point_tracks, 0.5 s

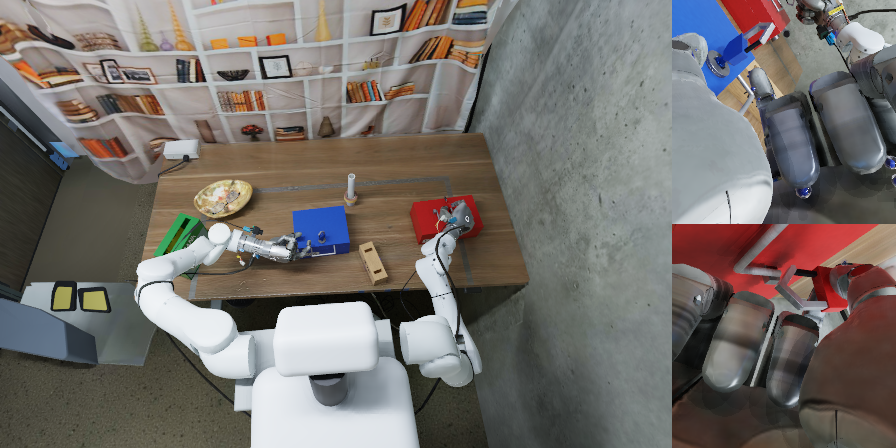R 420 -67 1405, -10 -22 97, -97 23 -5, 5, tips -49 -154 230, -49 -164 230, -27 -142 136, -6 -143 132, 16 -145 129. L -114 49 1338, 70 -56 44, 71 53 -46, 36, tips -51 146 227, -49 192 228, -21 153 128, 0 156 123, 20 157 118. Camera 1345, -1 -47 -88
0: (462.2, 211.9, 1.289)
1: (451.7, 205.2, 1.406)
2: (445.4, 206.8, 1.405)
3: (-0.049, -0.154, 0.230)
4: (-0.049, -0.164, 0.230)
5: (-0.027, -0.142, 0.136)
6: (-0.006, -0.143, 0.132)
7: (0.016, -0.145, 0.129)
10: (277.8, 257.9, 1.284)
11: (309.2, 242.1, 1.325)
12: (298.5, 233.4, 1.350)
13: (-0.051, 0.146, 0.227)
14: (-0.049, 0.192, 0.228)
15: (-0.021, 0.153, 0.128)
16: (0.000, 0.156, 0.123)
17: (0.020, 0.157, 0.118)

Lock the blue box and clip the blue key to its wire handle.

0: (467.2, 217.0, 1.298)
1: (455.0, 209.5, 1.414)
2: (449.9, 210.6, 1.413)
3: (-0.049, -0.153, 0.230)
4: (-0.049, -0.164, 0.229)
5: (-0.027, -0.142, 0.137)
10: (290.2, 260.9, 1.302)
11: (320.7, 244.5, 1.340)
12: (309.4, 235.7, 1.366)
